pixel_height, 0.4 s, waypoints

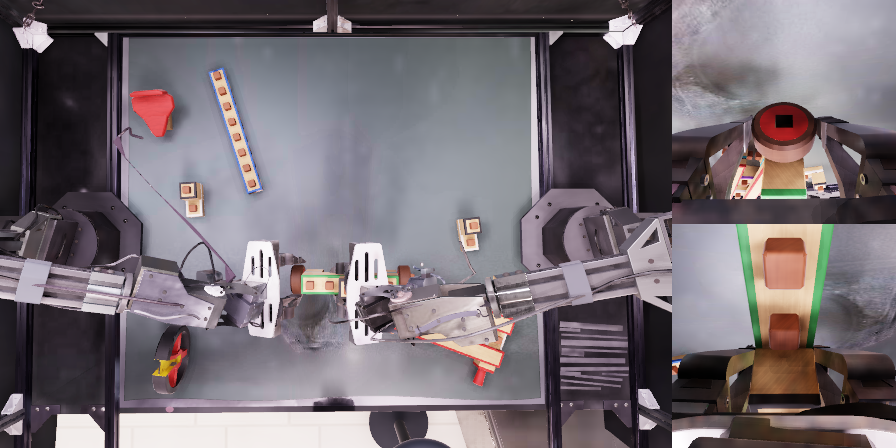R 9 719 -68, -35 93 8, 1 9 -100, 31. L -62 751 -66, 43 90 8, 0 -9 100, 51. Camera 846, 1 100 4, 100 -1 0

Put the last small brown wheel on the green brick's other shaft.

R332282123501501500469 L303279100500499499459
